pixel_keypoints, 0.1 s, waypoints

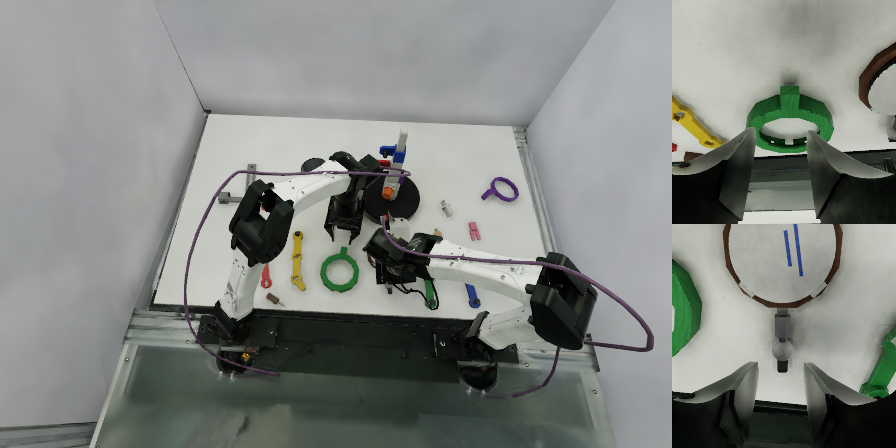R 146 136 908, -2 9 100, 100 -6 3, 39. L 17 36 953, -1 52 85, 98 17 -10, 42. Camera 930, 0 -47 -88

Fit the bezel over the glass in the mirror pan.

R565581501543578500568576501 L510487511521526507496521507
